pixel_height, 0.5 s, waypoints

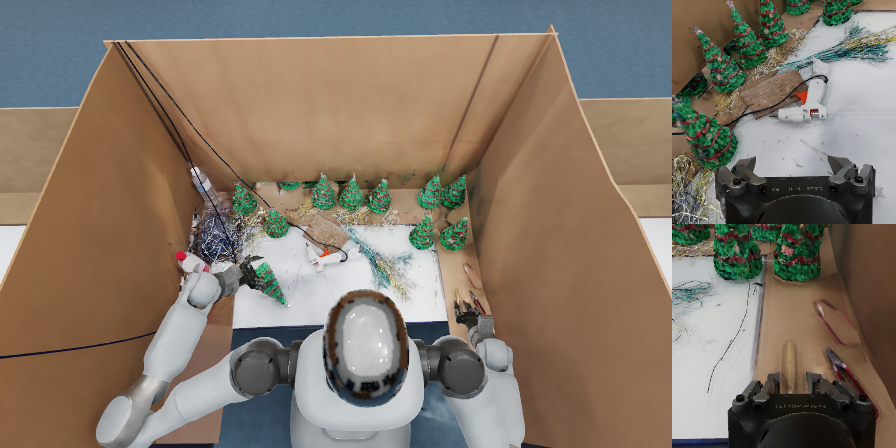R 445 1336 361, -2 68 73, 100 1 1, 31. L -257 1195 449, 48 72 50, 52 23 -82, 87. Camera 1354, -1 89 46, 100 2 0

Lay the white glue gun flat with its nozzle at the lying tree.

R464289083516499500501 L277261160498540517491
